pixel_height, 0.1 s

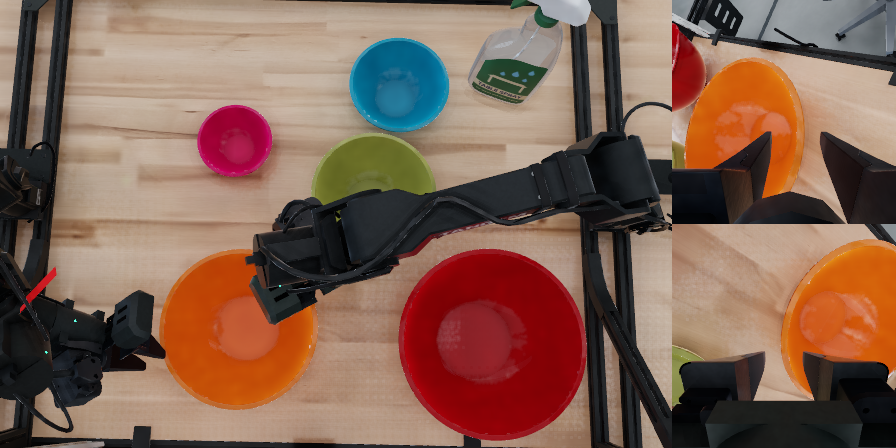R -27 795 64, -27 95 -15, -83 -31 -46, 36. L -245 799 -34, 64 71 -30, -76 52 -39, 37. Camera 929, 1 98 18, 100 -1 0

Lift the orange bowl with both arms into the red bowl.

R312282134499501499499 L147358130501500500498
